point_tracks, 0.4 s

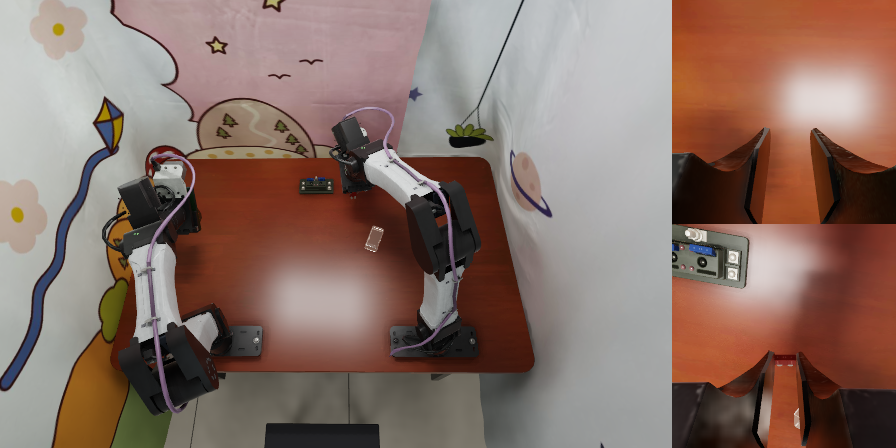R 44 -93 1042, -9 0 100, 99 -13 9, 18. L -345 -22 942, 2 -38 92, 100 -1 -3, 33. Camera 970, -2 -46 -89
0: (359.8, 183.7, 0.923)
1: (345.7, 189.4, 1.041)
2: (359.8, 187.6, 1.044)
10: (169.9, 235.4, 0.831)
11: (201.6, 214.7, 0.941)
12: (179.6, 214.9, 0.942)

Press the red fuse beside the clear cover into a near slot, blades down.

0: (334.8, 181.3, 0.920)
1: (328.9, 166.3, 1.028)
2: (336.7, 166.3, 1.029)
10: (169.9, 235.4, 0.831)
11: (201.5, 214.8, 0.941)
12: (179.6, 214.9, 0.943)
